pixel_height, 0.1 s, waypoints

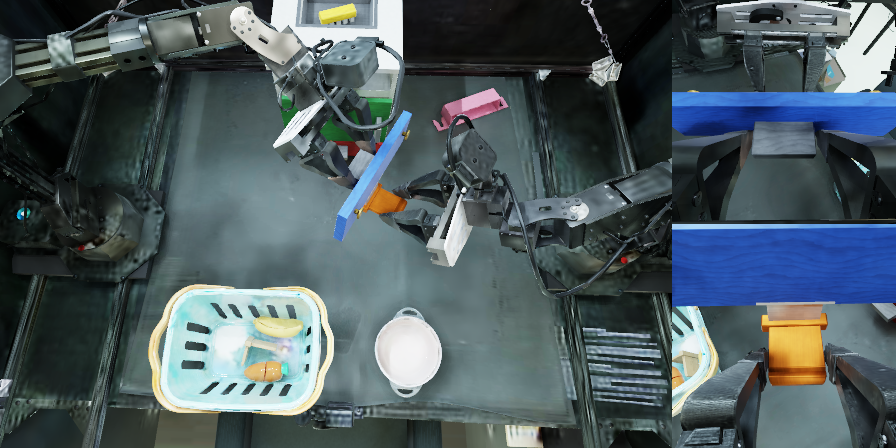R 76 521 216, -82 47 33, 46 19 87, 40. L 29 476 253, 63 60 -49, -46 -22 -86, 50. Camera 777, -1 94 34, 100 1 0

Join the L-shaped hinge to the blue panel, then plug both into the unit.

R393198270500501502460 L361166301500500500458
